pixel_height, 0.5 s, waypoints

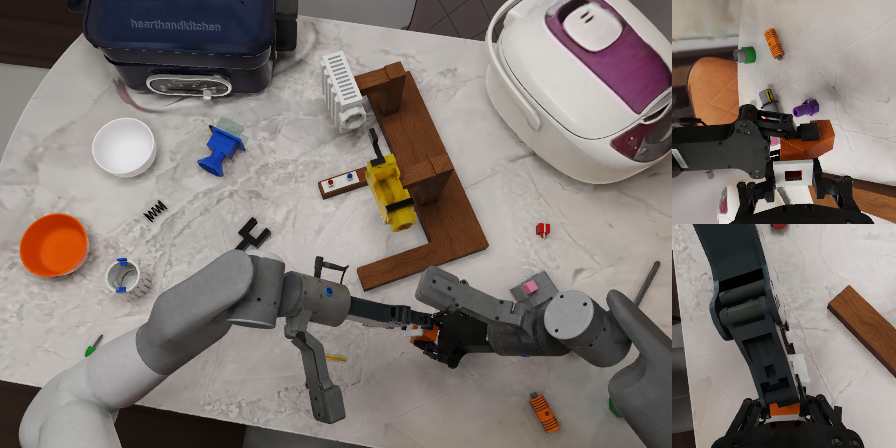R 137 824 90, -57 82 6, 31 15 94, 22. L 113 790 104, 82 57 -9, -57 82 7, 34. Camera 949, 0 95 31, 100 0 0

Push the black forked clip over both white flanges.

R427336126500500500478 L410323165500500500515
